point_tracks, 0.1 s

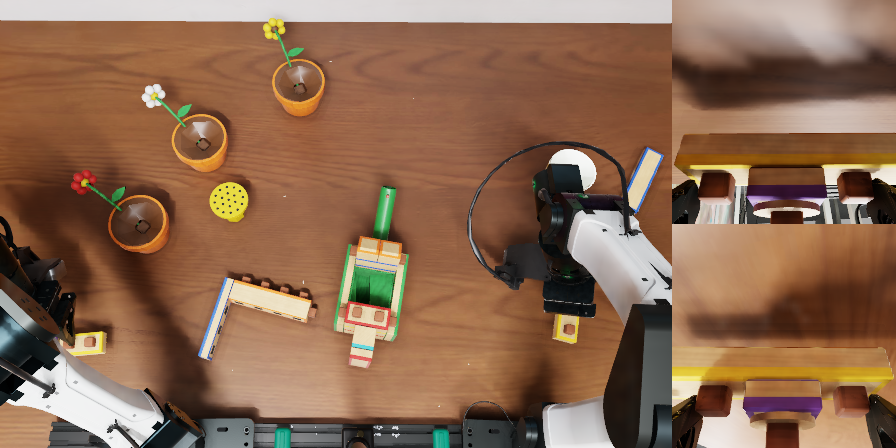R 366 96 858, 42 41 81, 24 -91 34, 77. L -433 172 834, 10 76 64, 99 -11 -3, 77. Camera 901, 0 -34 -94
0: (569.1, 258.1, 0.761)
1: (572.6, 317.4, 0.842)
2: (578.6, 257.3, 0.875)
10: (5.3, 284.6, 0.756)
11: (76.1, 337.0, 0.832)
12: (12.1, 343.6, 0.835)

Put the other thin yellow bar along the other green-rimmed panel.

0: (571.8, 257.3, 0.733)
1: (551.0, 304.0, 0.830)
2: (554.0, 268.4, 0.852)
10: (13.1, 251.2, 0.726)
11: (77.9, 301.2, 0.812)
12: (44.0, 298.9, 0.824)
